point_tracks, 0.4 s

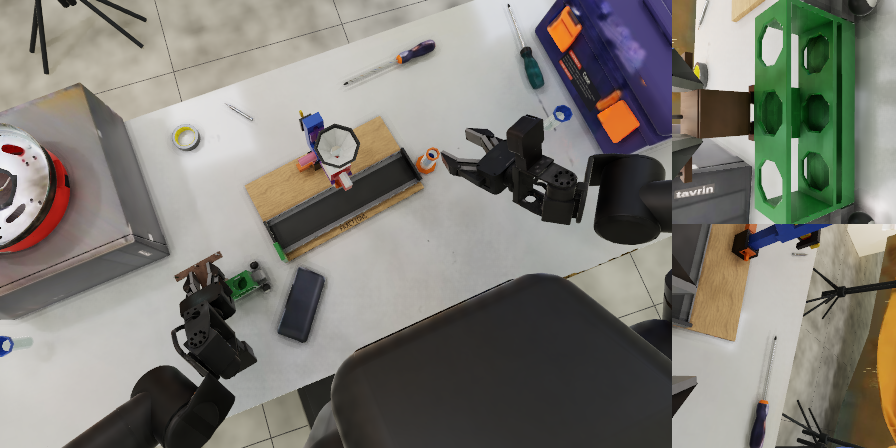R 236 -151 743, -57 -51 64, 74 -66 13, 61. L -266 102 768, -37 -49 79, -87 49 -10, 31. Camera 893, 0 -19 -98
0: (511.4, 172.7, 0.667)
1: (443.3, 159.6, 0.738)
2: (472.2, 133.1, 0.748)
10: (209.5, 316.0, 0.674)
11: (191.6, 281.5, 0.766)
12: (214.7, 268.7, 0.771)

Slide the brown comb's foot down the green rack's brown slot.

0: (511.5, 172.7, 0.667)
1: (443.3, 159.5, 0.738)
2: (472.2, 133.1, 0.748)
10: (210.2, 315.1, 0.675)
11: (199.6, 276.9, 0.769)
12: (208.6, 271.9, 0.771)
